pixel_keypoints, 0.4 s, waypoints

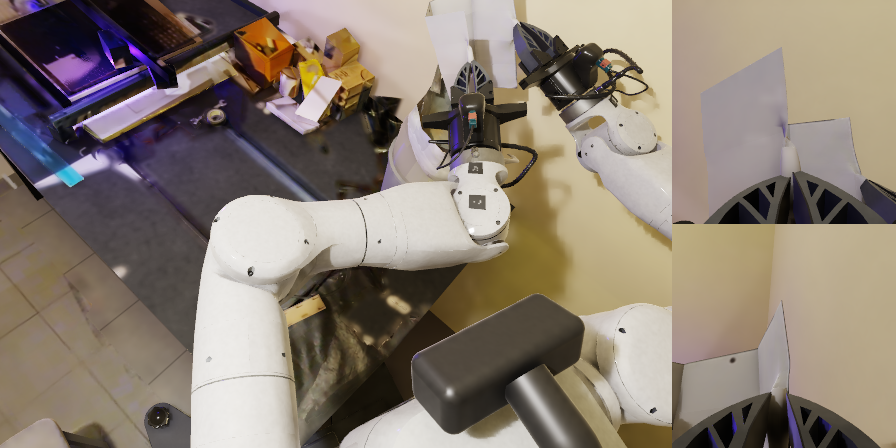R 319 -335 789, -58 -81 10, 78 -52 35, 9. L 213 -247 711, 6 -94 34, 95 -6 -31, 9. Camera 940, 17 -49 -86

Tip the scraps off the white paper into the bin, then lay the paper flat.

R725289488676216498683209495 L638358487638261496625265493
